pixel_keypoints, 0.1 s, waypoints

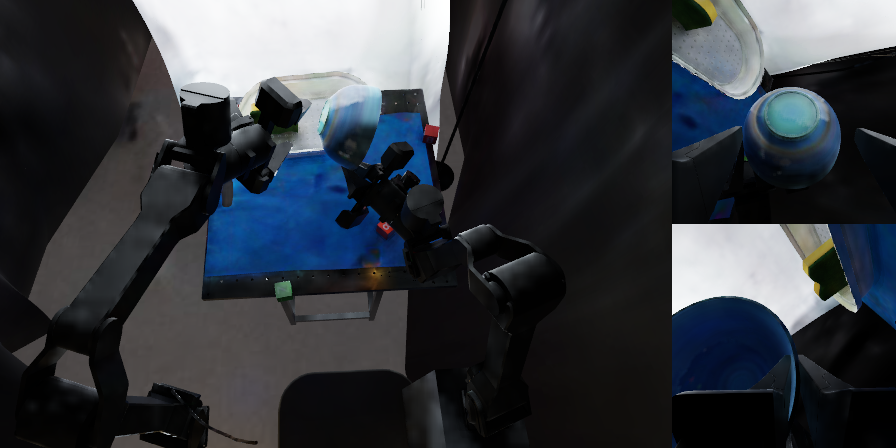R 18 -116 797, -66 -70 28, -51 69 52, 3. L -64 -154 687, 58 -46 68, 39 -58 -72, 85. Camera 817, -1 -42 -91

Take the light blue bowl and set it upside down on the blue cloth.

R554471500512399502507411498 L414391522478315520457387518
